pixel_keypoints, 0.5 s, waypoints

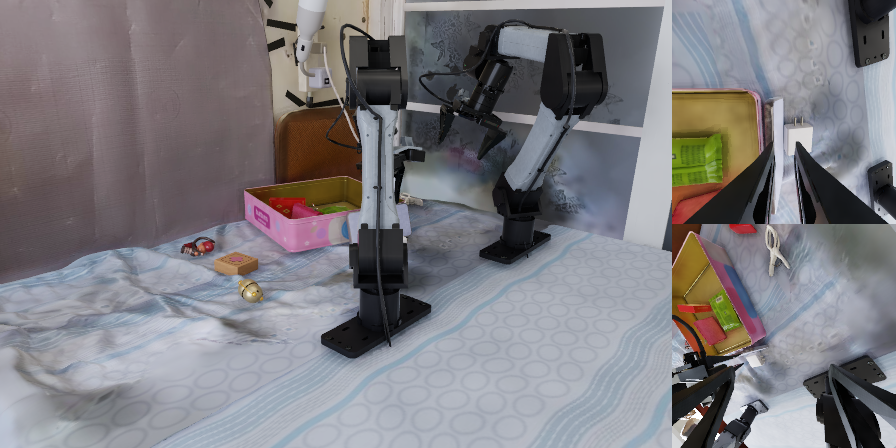R 281 -176 1280, -37 86 36, 93 33 18, 98. L 117 -56 1222, 30 92 27, 49 10 -87, 23. Camera 455, 0 -94 -33

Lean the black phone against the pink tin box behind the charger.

R648309500600369500648398500 L541328475566411470548409487
